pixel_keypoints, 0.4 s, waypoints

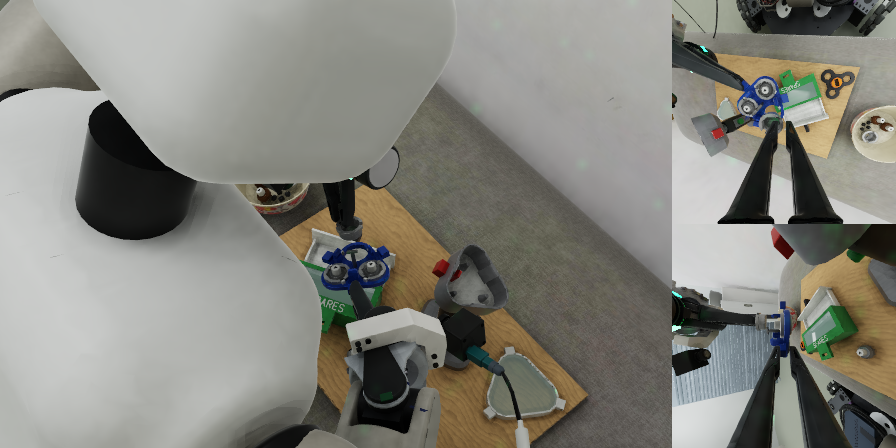R 23 69 783, -19 -60 78, 18 76 62, 7. L 5 -11 812, 5 83 56, -67 -39 63, 3. Camera 819, 0 -56 -83

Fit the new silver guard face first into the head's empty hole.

R551740499521593502524614496 L499335505499487503511497507
